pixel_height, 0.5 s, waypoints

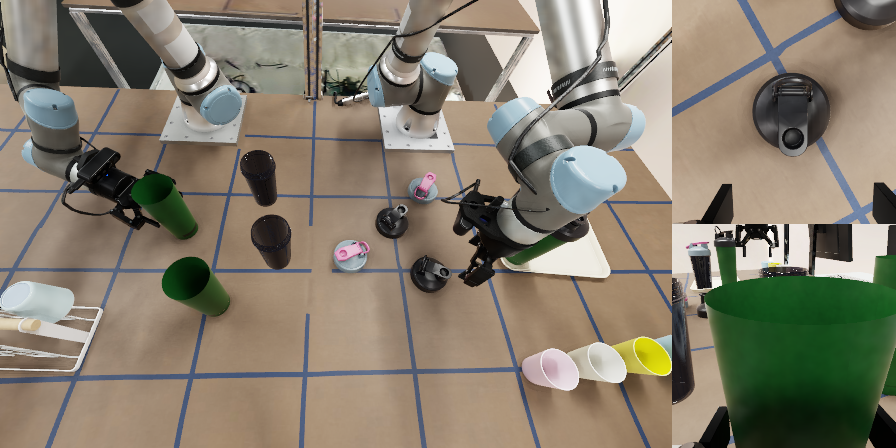R -364 607 374, 92 26 -31, -32 0 -95, 88. L 327 564 241, -3 100 3, 46 -1 89, 88. Camera 709, 5 86 50, 100 -6 0

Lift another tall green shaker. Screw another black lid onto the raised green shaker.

L448258128496503497499
